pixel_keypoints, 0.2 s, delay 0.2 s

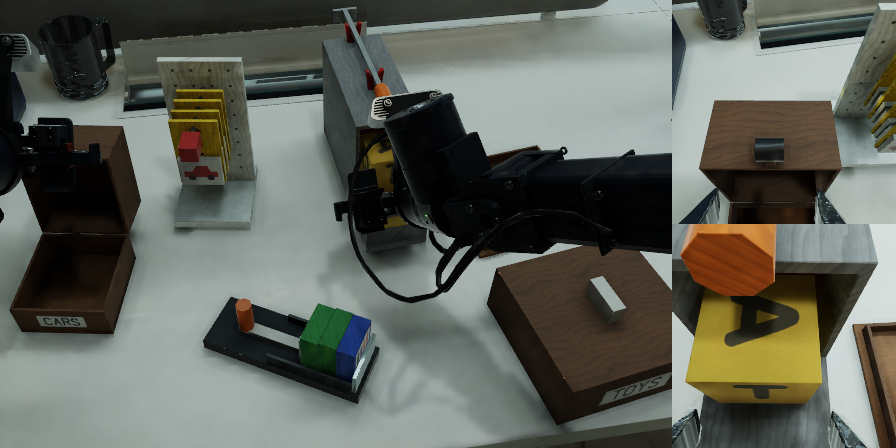R 68 -37 738, -18 -12 98, 97 -17 16, 59. L -276 -69 636, 3 -20 98, 100 2 -3, 45. Camera 602, 0 -68 -73

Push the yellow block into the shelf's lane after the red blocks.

R599463495526454495600436496 L137413500235389500171388500
